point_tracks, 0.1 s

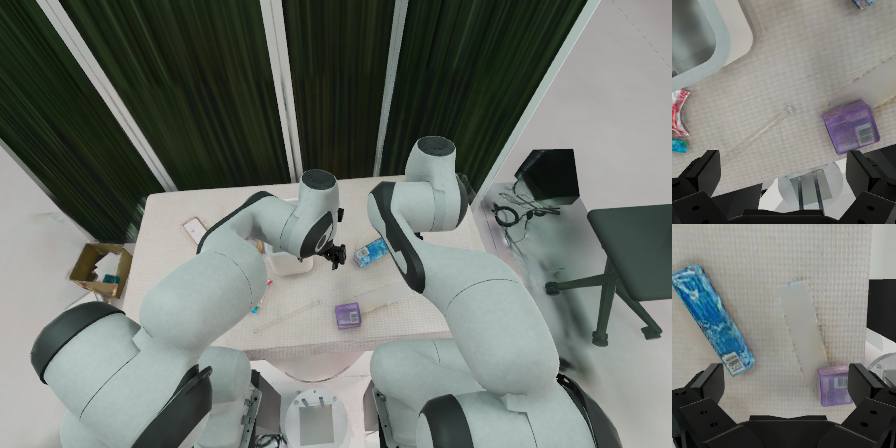R 184 33 954, -1 55 84, 6 84 -55, 85. L -49 105 994, -5 60 80, 97 22 -11, 85. Camera 1125, 0 -53 -85
0: (414.9, 210.0, 0.853)
1: (403.2, 220.0, 0.982)
2: (409.7, 254.3, 0.925)
10: (318.3, 237.5, 0.898)
11: (336.6, 267.0, 0.988)
12: (299.6, 258.0, 1.000)

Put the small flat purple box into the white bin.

10: (325.3, 247.8, 0.899)
11: (343.7, 274.3, 0.992)
12: (306.0, 267.5, 1.000)
